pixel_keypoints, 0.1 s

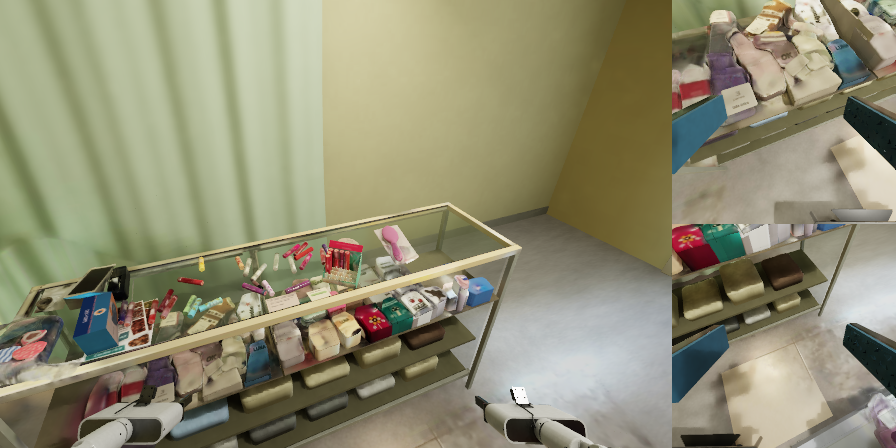R 412 448 806, -1 22 97, 100 3 0, 94. L -419 436 796, -1 20 98, 100 0 1, 94. Base. Camera 697, 1 -86 -50

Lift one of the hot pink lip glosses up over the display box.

R684784492640756493671758495 L314782502357754501327754503
